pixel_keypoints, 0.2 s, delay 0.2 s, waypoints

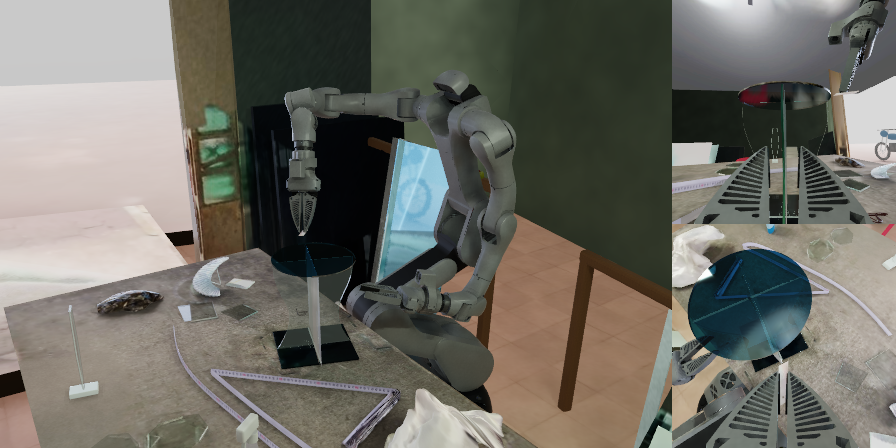R -103 12 1830, -1 100 -3, -98 0 21, 9. L 92 202 1767, -93 -17 -32, -25 -32 91, 39. Camera 959, 0 -94 -34

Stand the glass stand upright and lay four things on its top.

R478441468479501469472501468 L566608500528593503535608498
